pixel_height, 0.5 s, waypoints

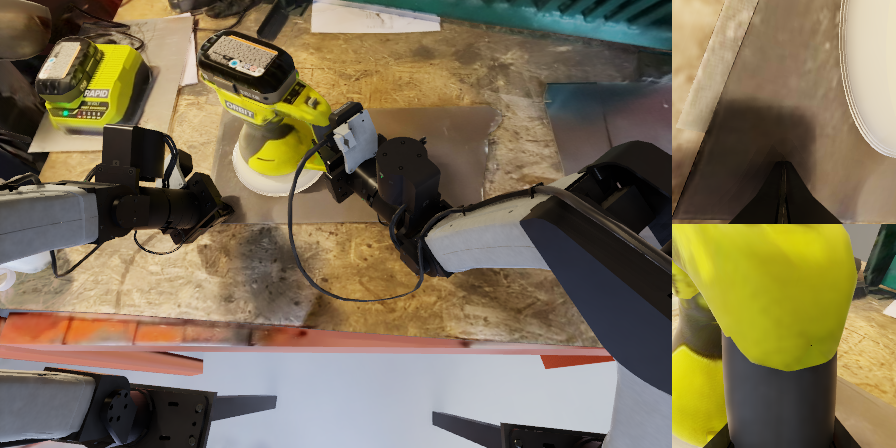R -36 457 356, -61 15 78, 78 -7 62, 30. L -211 542 282, 36 84 41, 76 -52 39, 0. Camera 559, -4 91 42, 100 4 0

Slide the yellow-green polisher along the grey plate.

R396137099500513496493 L223225000491498506500
